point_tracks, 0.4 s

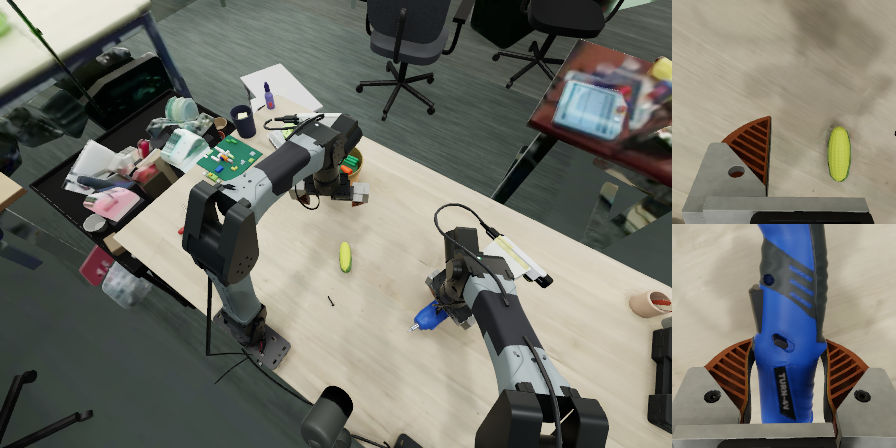R 261 195 739, 14 44 89, 57 70 -44, 56. L -15 -54 799, 4 35 93, 100 5 -6, 108. Camera 807, 0 -49 -87
0: (456.3, 293.8, 0.632)
1: (434.7, 293.2, 0.756)
2: (457.9, 319.3, 0.722)
10: (327.0, 180.2, 0.686)
11: (355.1, 204.0, 0.795)
12: (305.6, 201.8, 0.803)

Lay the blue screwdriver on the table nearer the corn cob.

0: (444.0, 277.6, 0.641)
1: (431.8, 283.9, 0.756)
2: (442.2, 295.7, 0.741)
10: (338.3, 203.0, 0.679)
11: (363.6, 226.0, 0.787)
12: (313.1, 225.4, 0.788)
